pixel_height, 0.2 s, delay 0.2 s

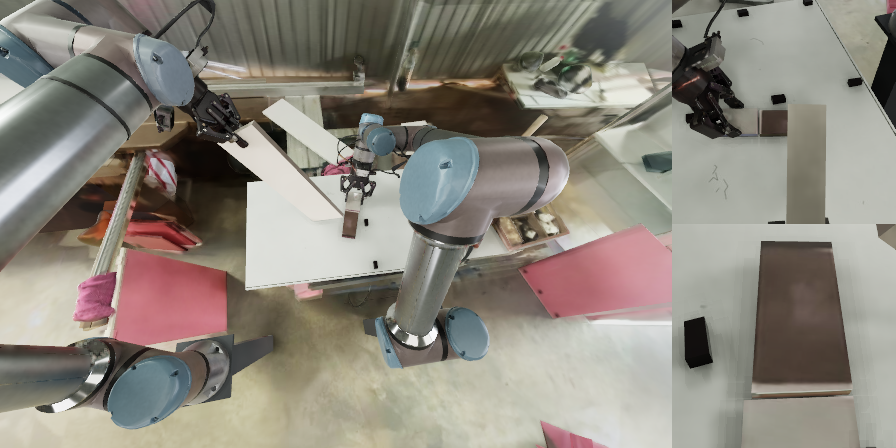R 130 741 457, -9 86 -51, -99 -1 16, 61. L -200 400 409, 59 80 -10, -16 0 -99, 16. Camera 781, 7 90 42, 100 -8 0

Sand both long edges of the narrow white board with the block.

R360195090506501536460 L243140381500500500484
